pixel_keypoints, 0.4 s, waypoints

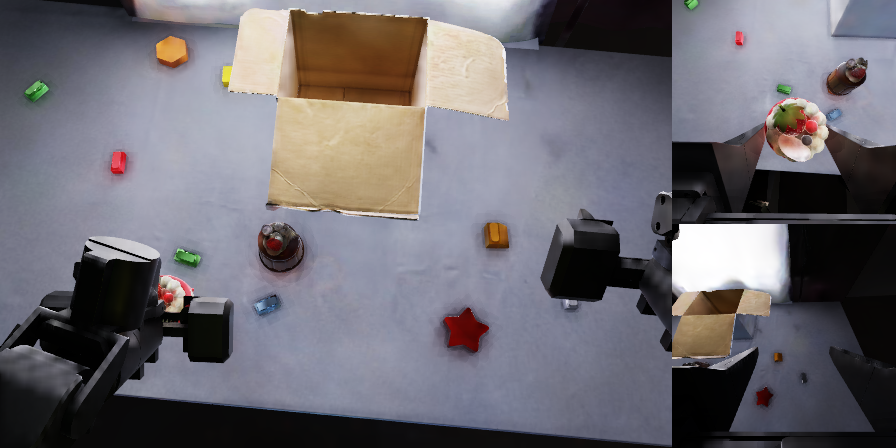R 262 1 495, 6 -49 87, 100 9 -1, 85. L -197 95 637, 1 -12 99, 100 4 0, 61. Camera 747, 0 -37 -93

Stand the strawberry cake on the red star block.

R861629500735494500856511500 L290713470359655475309648476
